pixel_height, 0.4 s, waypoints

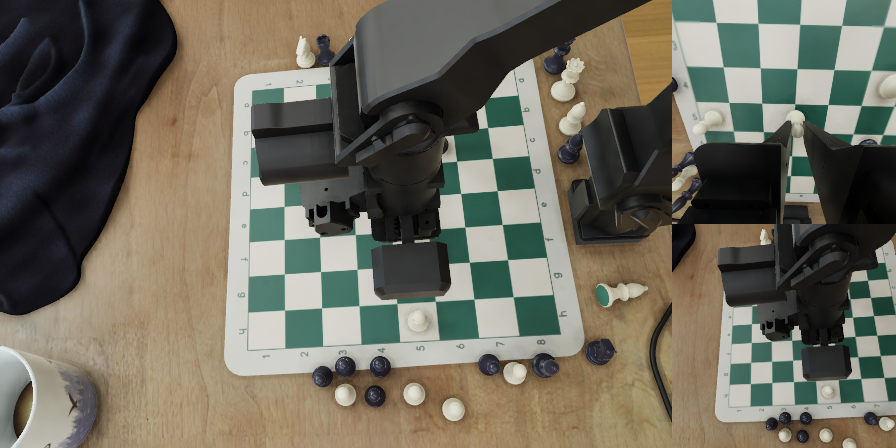R 13 518 195, 0 100 0, -5 0 100, 9. Camera 563, -10 93 35, 99 10 0

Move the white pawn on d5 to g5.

R416276043500501500491
